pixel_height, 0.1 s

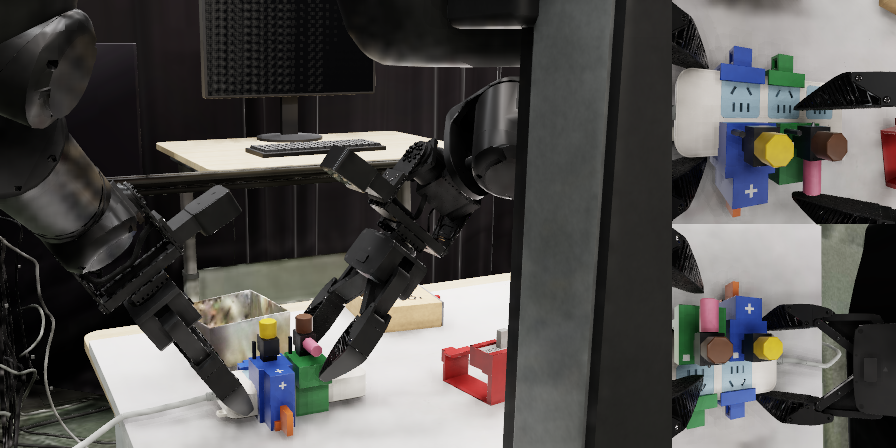R -27 349 863, -59 77 -25, -38 1 92, 70. L -108 387 864, 53 82 23, 39 0 -92, 69. Camera 400, 0 21 98, 100 0 0

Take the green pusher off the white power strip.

R309368048500500500496 L238397013500500500459
